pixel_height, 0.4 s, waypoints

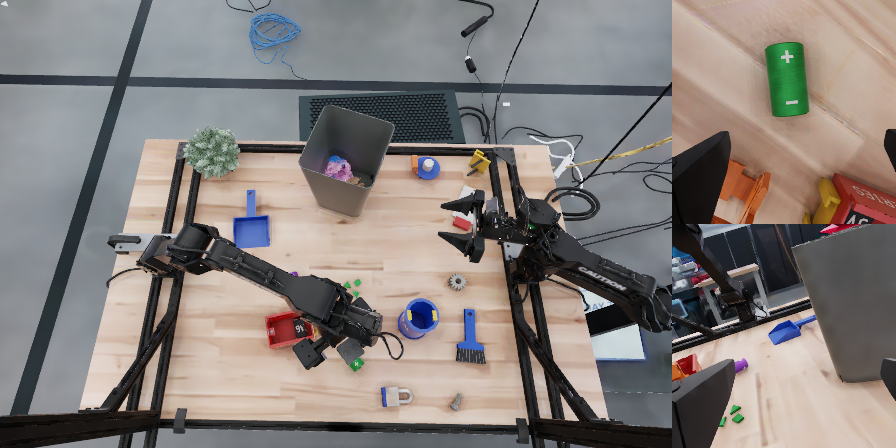R 254 859 381, -97 8 21, 22 25 94, 80. L 10 934 114, 15 97 -21, -80 0 -59, 79. Camera 1031, 0 92 40, 100 0 0

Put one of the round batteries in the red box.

R444220173 L348349082500490500501
